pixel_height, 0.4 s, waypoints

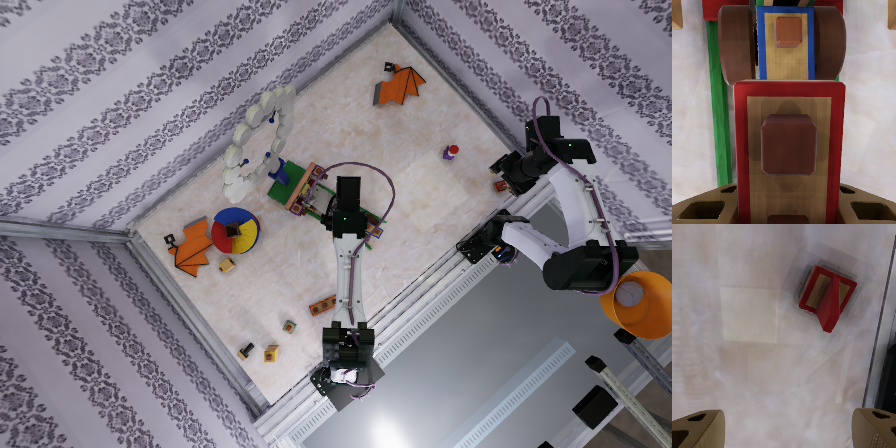R 477 845 223, 1 100 3, 65 1 -76, 55. L -15 852 140, -21 93 29, 53 -14 84, 31. Camera 950, -1 99 11, 100 1 0

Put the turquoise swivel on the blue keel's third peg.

R512182084496540503501 L333208099501497504469
